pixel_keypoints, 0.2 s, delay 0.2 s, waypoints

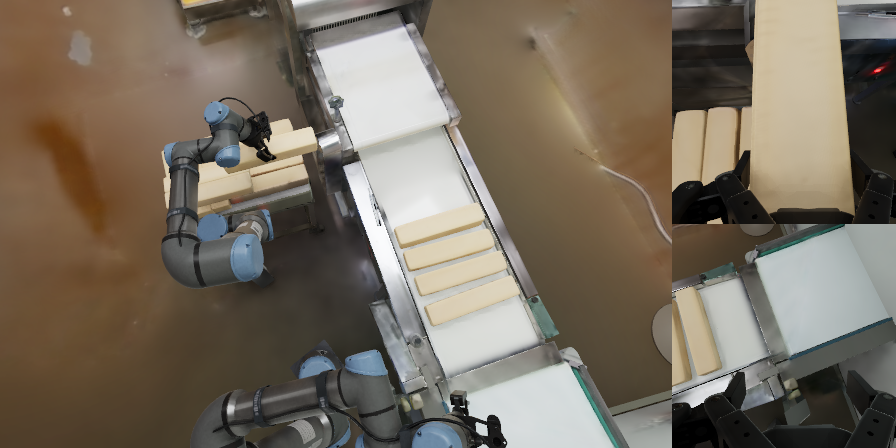R 308 471 889, 47 30 83, -4 95 -32, 88. L -243 -284 1428, 42 17 89, 28 91 -31, 80. Camera 1493, 0 -30 -95

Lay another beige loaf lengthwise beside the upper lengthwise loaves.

R620810500628760500631836500 L380360506404392508399363504
